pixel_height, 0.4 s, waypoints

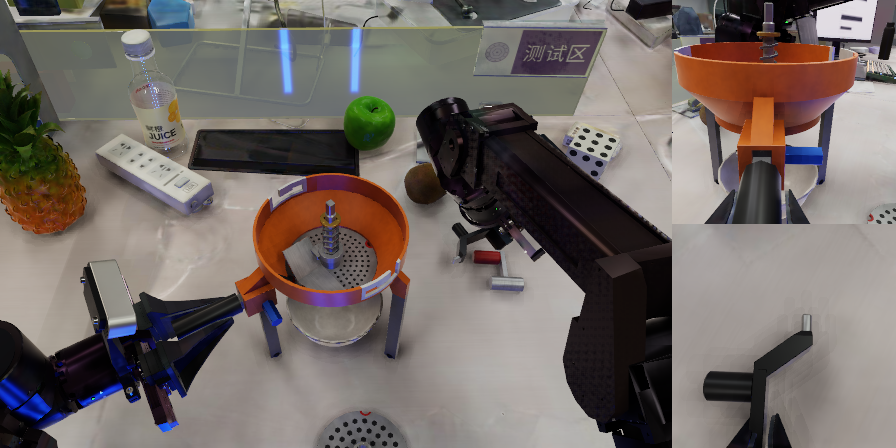R 227 573 490, 49 81 32, 45 8 -89, 6. L -116 477 291, 88 -4 48, 48 1 -88, 20. Camera 604, 0 76 65, 100 0 0

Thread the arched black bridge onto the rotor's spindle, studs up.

R535245052498526494494 L217314126500501500480
